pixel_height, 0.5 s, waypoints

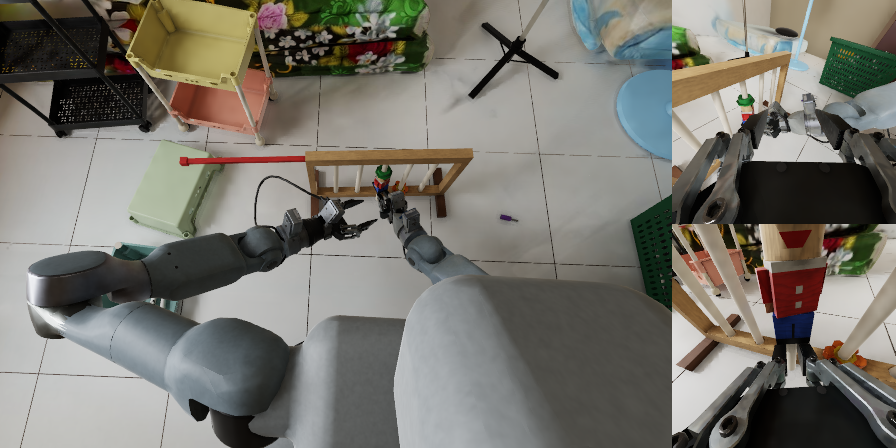R 146 1118 436, -34 49 81, 93 3 37, 15. L 84 894 291, 85 33 41, 49 -22 -84, 65. Camera 1201, 0 96 28, 100 0 0

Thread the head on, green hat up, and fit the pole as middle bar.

R380192081499501501485 L367211307500500500500
